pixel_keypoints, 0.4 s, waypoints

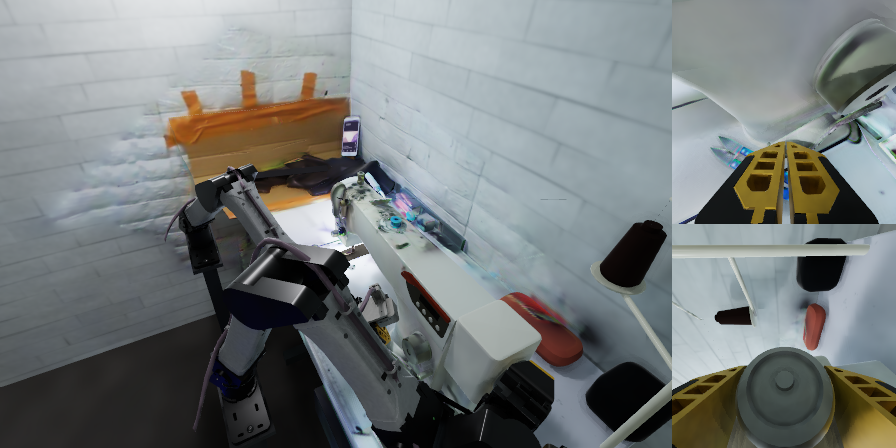R 286 250 519, 78 -25 58, -14 83 54, 74. L 101 237 720, 82 43 37, 3 61 -79, 0. Camera 680, 0 -80 -60

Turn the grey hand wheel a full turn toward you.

R642830533700726498681767507 L501644502548680501547668501
